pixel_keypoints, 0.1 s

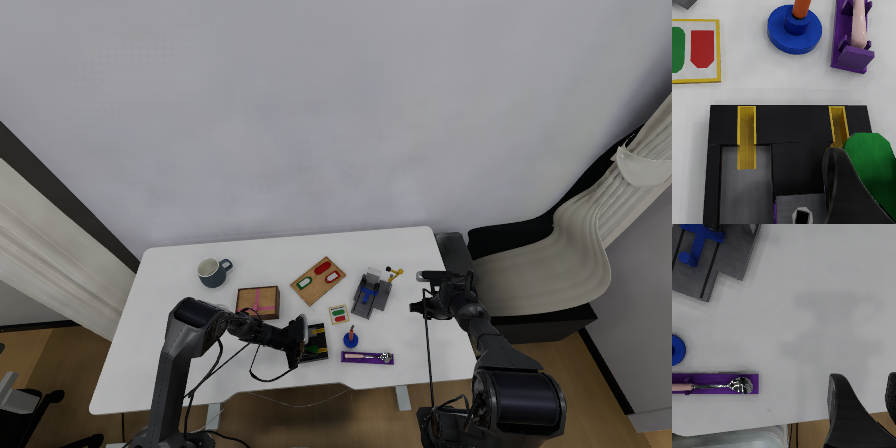R 264 241 852, 3 40 92, 100 0 -3, 24. L -78 391 969, 71 46 54, 11 68 -73, 29. Camera 1058, -2 -62 -79

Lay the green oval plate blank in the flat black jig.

R608619500586630500605630500 L445671503476695506475677499
